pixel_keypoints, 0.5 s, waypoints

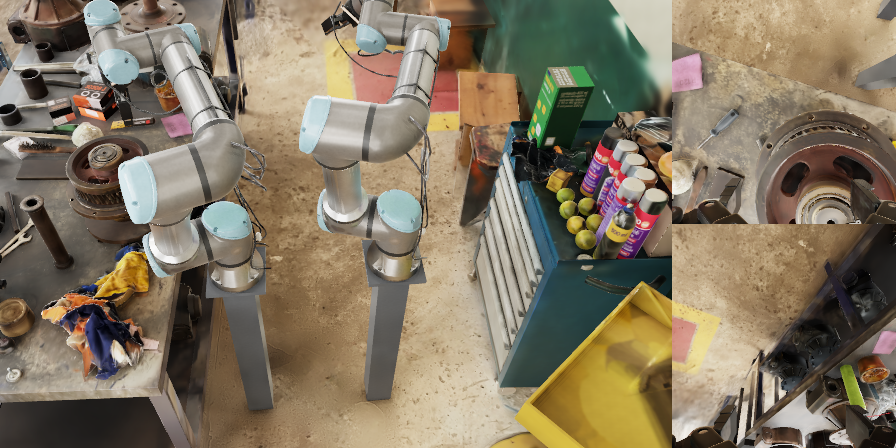R 8 -560 1688, -38 5 92, -85 38 -37, 88. L -553 -293 1557, -12 56 82, 34 80 -50, 88. Camera 1317, 1 -67 -74

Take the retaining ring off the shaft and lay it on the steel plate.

R520184500 L251319481282384486248367468
